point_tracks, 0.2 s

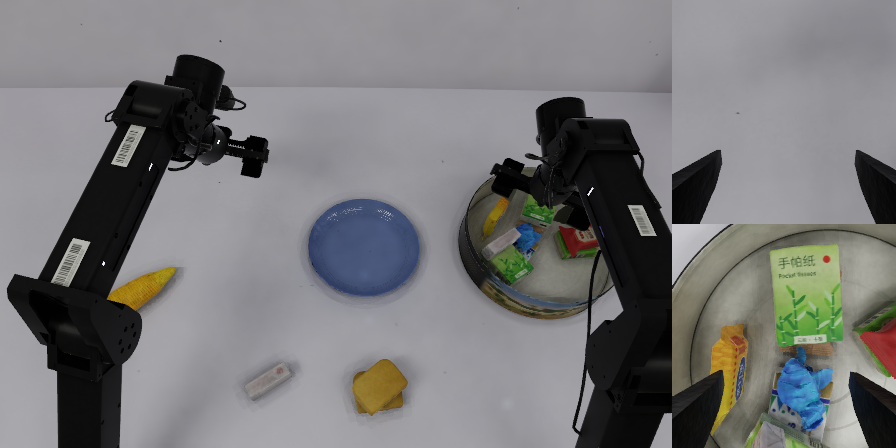R 327 -28 825, 12 27 95, 87 43 -24, 74. L -176 -106 813, 11 9 99, 97 21 -12, 85. Camera 788, 0 -52 -86
0: (555.5, 181.0, 0.711)
1: (506.9, 194.9, 0.836)
2: (561.9, 219.2, 0.814)
10: (199.8, 139.9, 0.694)
11: (258.3, 165.4, 0.807)
12: (197.2, 152.9, 0.820)

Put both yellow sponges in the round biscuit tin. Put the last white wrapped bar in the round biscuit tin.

0: (541.2, 193.9, 0.698)
1: (491.7, 204.8, 0.826)
2: (553.3, 237.7, 0.796)
10: (196.4, 152.8, 0.686)
11: (254.0, 174.8, 0.798)
12: (200.3, 162.4, 0.812)
